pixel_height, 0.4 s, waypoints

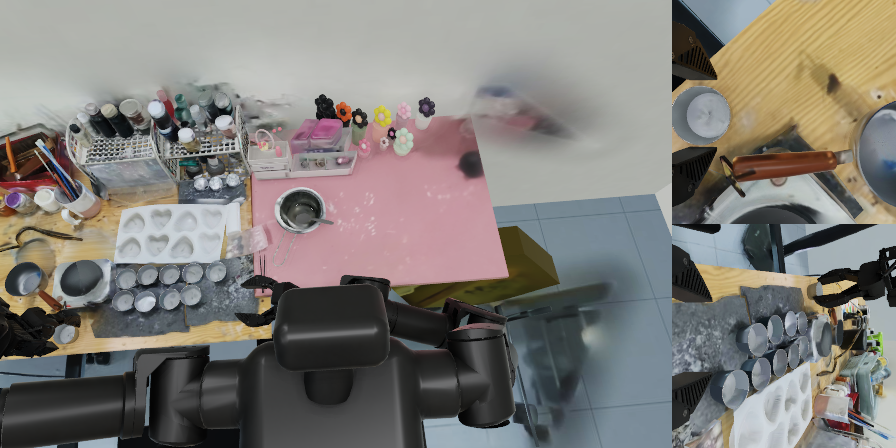R -236 1110 243, -88 46 12, 13 0 99, 67. L -690 1153 166, -8 100 6, 61 1 79, 64. Camera 1160, 0 93 38, 100 0 0

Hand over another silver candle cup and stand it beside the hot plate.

R243300050500500500501 L062330058500513500501
